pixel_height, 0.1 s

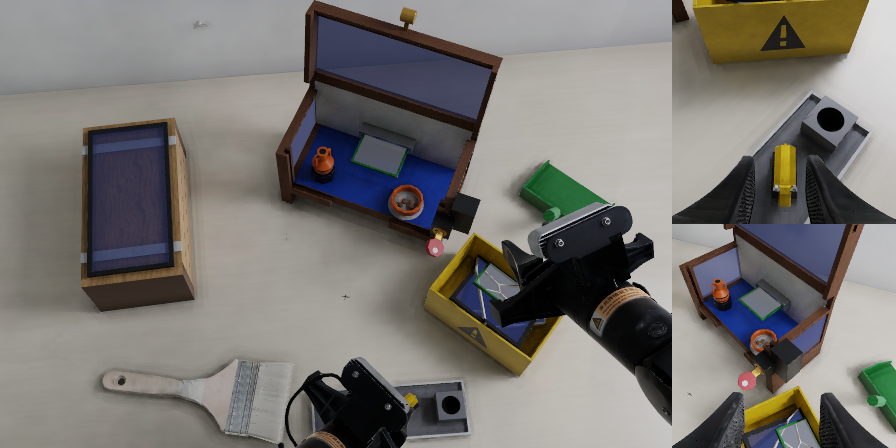R 197 692 323, -33 56 76, 91 -2 41, 40. L 67 875 201, 55 65 53, 70 0 -72, 28. Camera 950, 0 89 45, 100 0 0

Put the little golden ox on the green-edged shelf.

R551252267504503503501 L398410070501501500501
